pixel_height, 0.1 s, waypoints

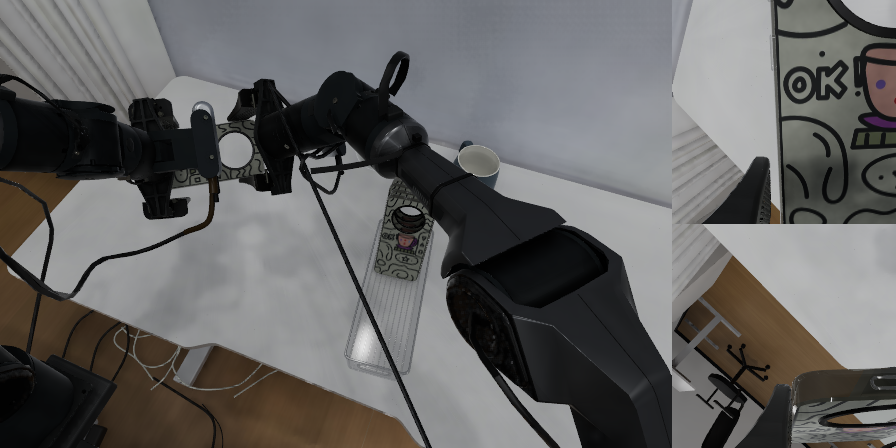R -128 450 418, -68 64 34, 15 59 -79, 80. L -224 461 400, 1 81 58, 14 58 -80, 97. Camera 713, 0 84 54, 100 0 0

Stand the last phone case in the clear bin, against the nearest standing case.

R246151261498499501490 L167164257499496500501
